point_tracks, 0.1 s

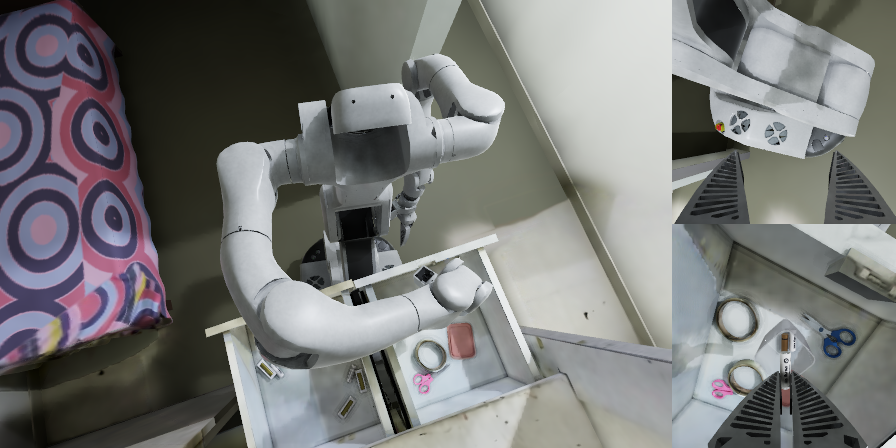R 292 247 884, 18 41 89, 73 -67 16, 12. L 249 36 1351, -9 59 80, -43 -75 50, 119. Base. Camera 1055, 0 -23 -97
0: (446.2, 304.8, 0.777)
1: (436.8, 316.7, 0.882)
2: (444.5, 308.5, 0.887)
10: (401.7, 215.4, 1.254)
11: (386.2, 220.4, 1.385)
12: (403.3, 245.3, 1.316)
base: (0.000, 0.000, 0.000)

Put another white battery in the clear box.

0: (441.7, 303.5, 0.804)
1: (434.1, 313.7, 0.909)
2: (439.0, 309.0, 0.912)
10: (401.8, 215.3, 1.254)
11: (386.2, 220.4, 1.385)
12: (403.2, 245.2, 1.316)
